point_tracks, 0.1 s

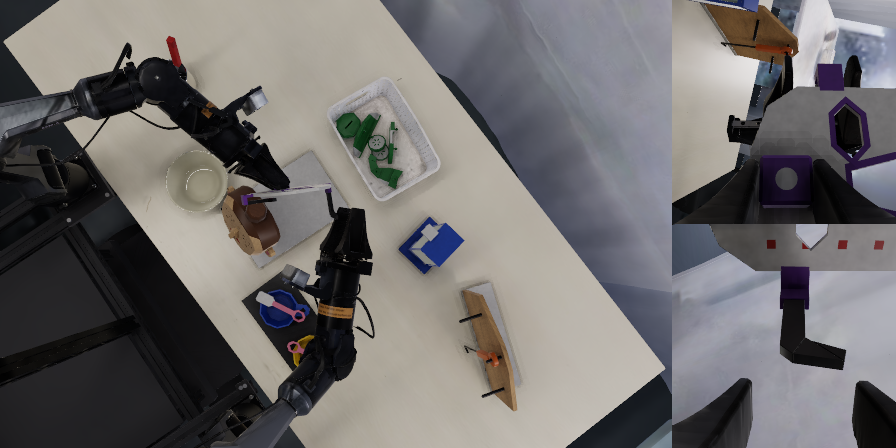R 21 -11 860, 14 -99 1, 36 5 -93, 44. L -89 -66 848, 73 60 32, 36 5 -93, 22. Camera 1175, 0 -4 -100
0: (338.4, 294.0, 0.859)
1: (341.6, 216.5, 0.890)
2: (357.7, 217.9, 0.830)
10: (214.3, 129.6, 0.809)
11: (281.3, 180.7, 0.828)
12: (274.2, 181.2, 0.867)

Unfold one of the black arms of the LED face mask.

0: (333.8, 292.8, 0.856)
1: (334.6, 214.6, 0.885)
2: (350.2, 216.1, 0.824)
10: (215.7, 127.8, 0.810)
11: (281.6, 177.8, 0.839)
12: (278.1, 178.1, 0.858)
